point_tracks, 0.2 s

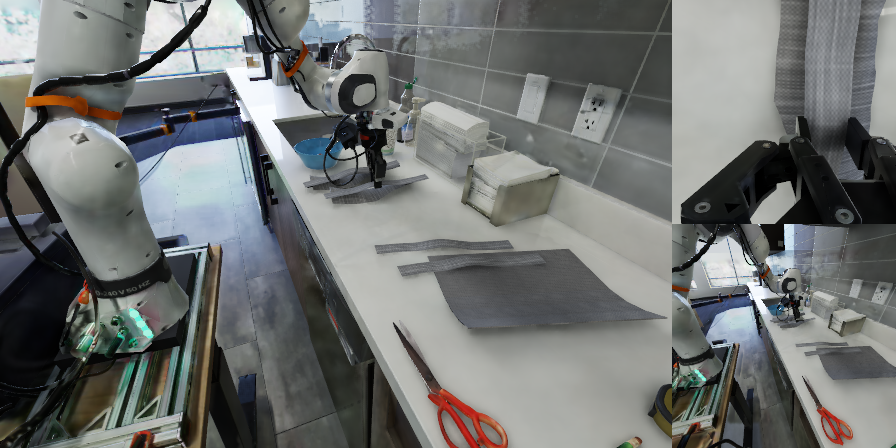R 117 -124 963, 11 82 56, -18 -53 83, 32. Camera 475, -4 -84 -55
0: (374.1, 142.2, 0.896)
1: (378.7, 185.6, 0.941)
2: (373.7, 177.9, 0.984)

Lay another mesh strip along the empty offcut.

0: (374.3, 142.4, 0.895)
1: (377.7, 183.9, 0.950)
2: (375.4, 180.3, 0.971)
